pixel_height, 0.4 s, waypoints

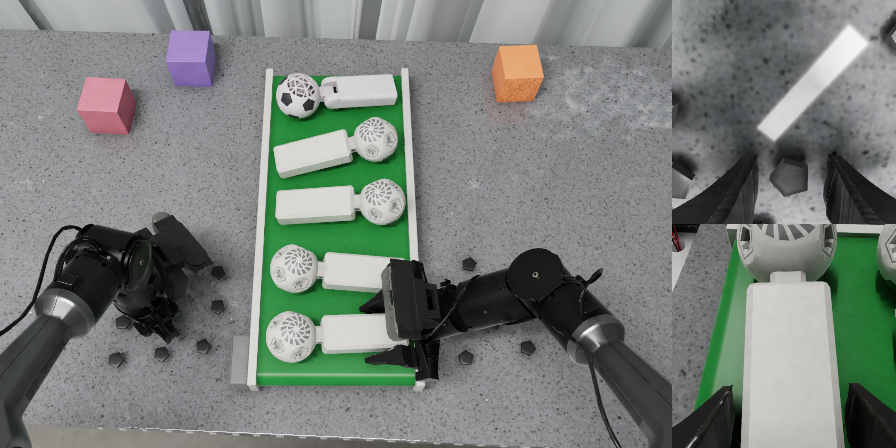R 41 798 221, -74 67 -6, -7 1 100, 59. L -250 838 263, 0 100 -1, 66 -1 -75, 38. Camera 850, -1 91 42, 100 1 0

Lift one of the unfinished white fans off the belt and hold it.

R373333056501499501499 L155311010498500501498
